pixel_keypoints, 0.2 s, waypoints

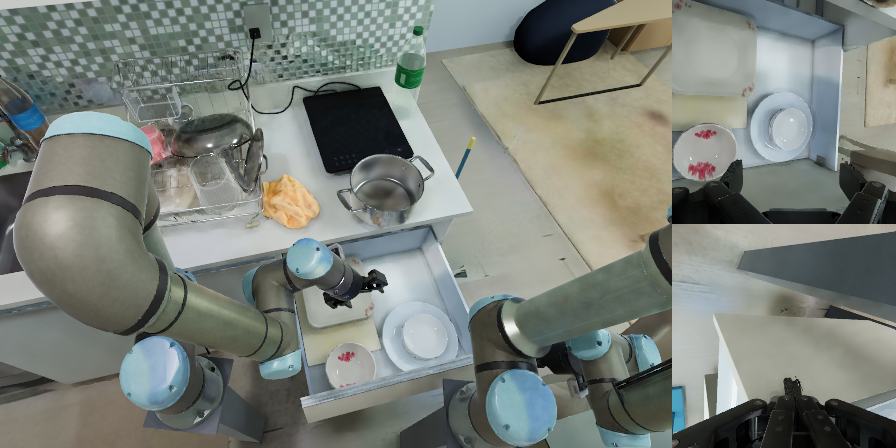R 468 366 1027, -54 33 78, -81 5 -58, 0. L 76 183 964, 43 39 81, 86 -44 -25, 87. Camera 949, 2 -55 -84

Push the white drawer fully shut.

R716695504676698506669702501 L510590500548597501513620499
